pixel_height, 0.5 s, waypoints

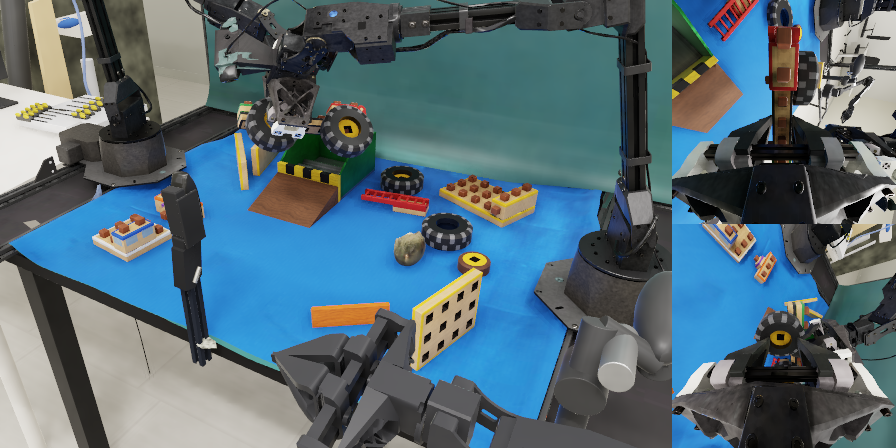R -93 314 873, -35 73 58, -3 -63 78, 43. L -55 357 948, 38 65 -66, 33 -76 -56, 31. Camera 546, 0 51 86, 100 0 0

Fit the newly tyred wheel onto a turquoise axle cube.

R280110241499500498501 L304122189499500500469
